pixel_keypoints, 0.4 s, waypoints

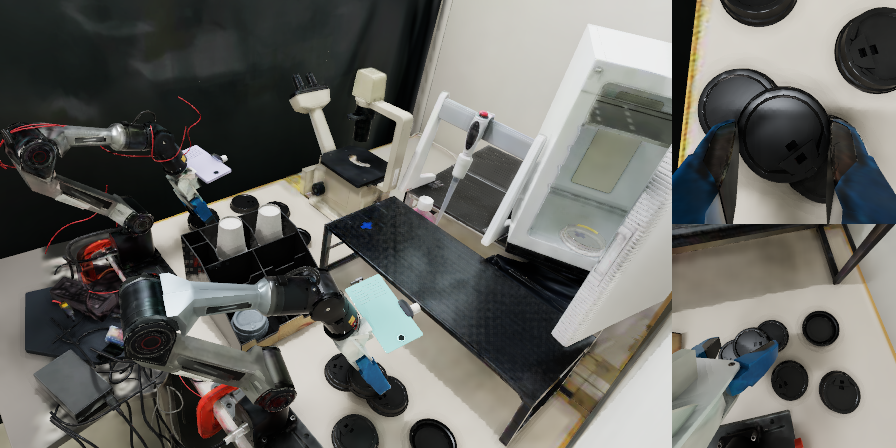R 71 286 930, 41 56 72, 43 58 -69, 96. L -370 -13 1292, 18 56 81, 73 48 -49, 76. Camera 847, 12 -79 -60

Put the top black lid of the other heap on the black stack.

R512678500523680498548744502 L346438459386478462369455465
